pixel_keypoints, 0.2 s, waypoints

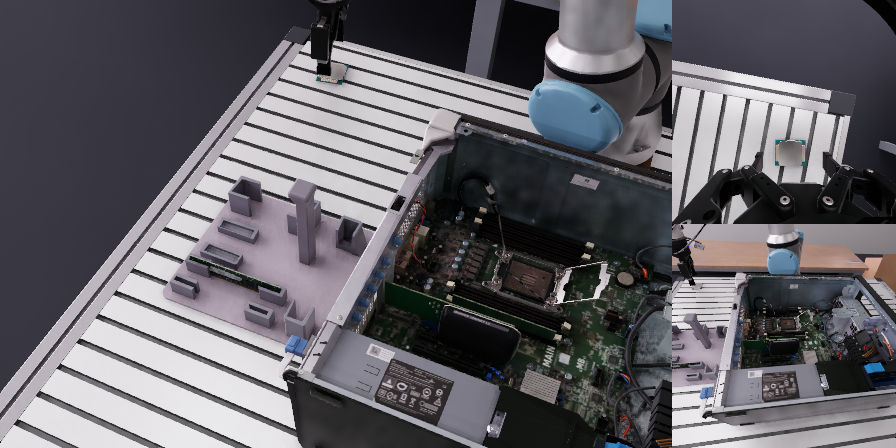R -9 -282 1269, 0 64 77, 24 -75 62, 88. Camera 828, 0 -64 -77

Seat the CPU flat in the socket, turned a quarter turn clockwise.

R494162503488280507501230499
